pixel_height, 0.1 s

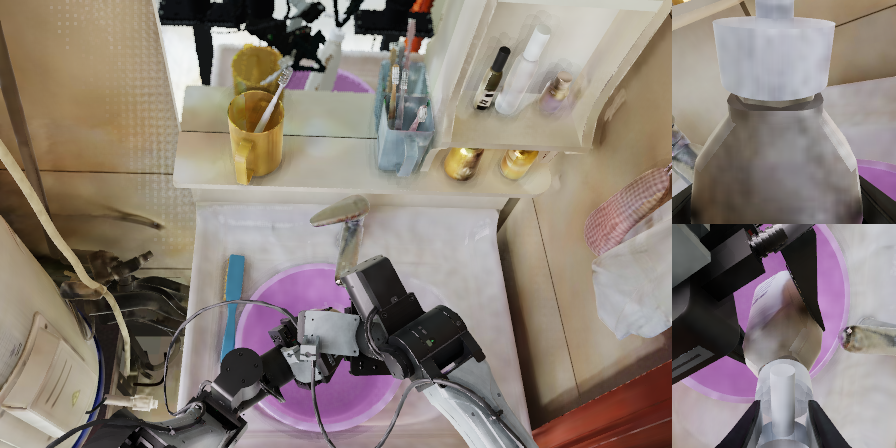R 96 811 295, -21 90 38, -2 -39 92, 23. L 74 898 327, 81 5 58, 52 41 -75, 65. Camera 1058, 7 86 50, 100 -9 0

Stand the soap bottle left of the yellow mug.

R353332246485556524486 L336330169502501498477
